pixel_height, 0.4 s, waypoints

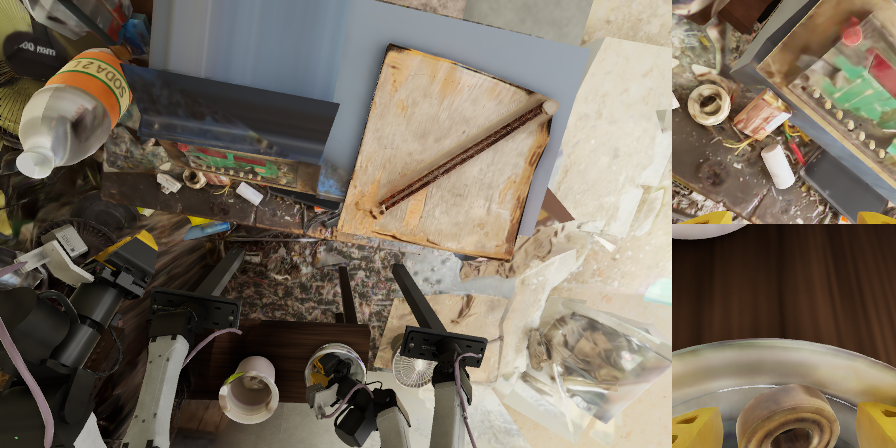R -20 872 -595, -77 62 17, 11 -13 99, 46. L -287 556 -153, 20 77 60, 80 -49 36, 41. Camera 907, 4 97 -22, 100 -4 0

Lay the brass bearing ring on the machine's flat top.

R315367027500497500501 L137242350500501500501
